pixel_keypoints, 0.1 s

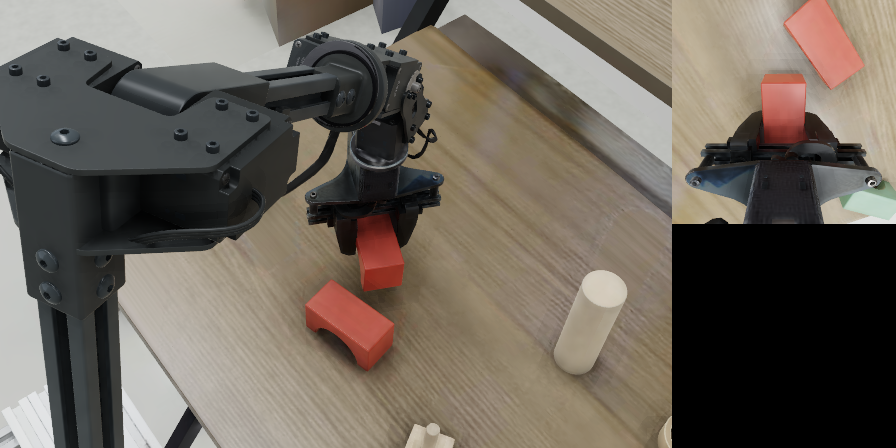R 28 5 664, -1 61 79, -98 15 -13, 30. Camera 576, 0 -61 -80

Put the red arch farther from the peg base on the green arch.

R523276498540439501494462497
